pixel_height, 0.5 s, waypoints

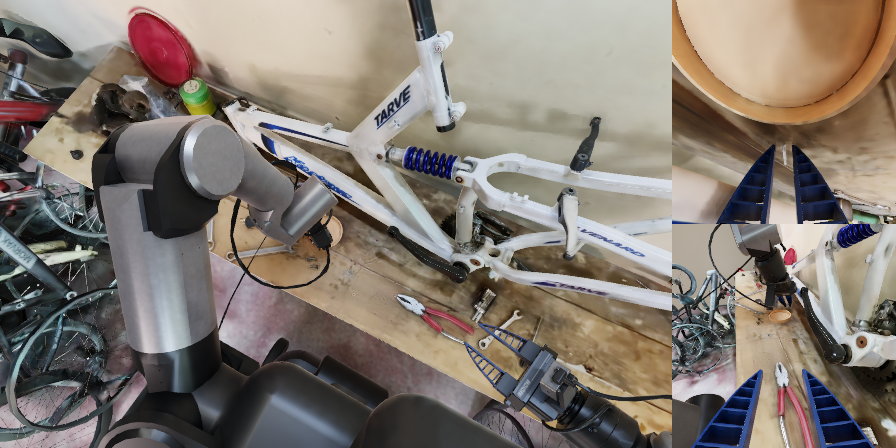R 264 655 -13, -70 31 64, 68 0 74, 41. L -74 793 328, -5 89 46, -88 18 -43, 17. Camera 809, 0 95 31, 100 0 0

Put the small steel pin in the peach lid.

R478339155500500500499 L307197014500500501499
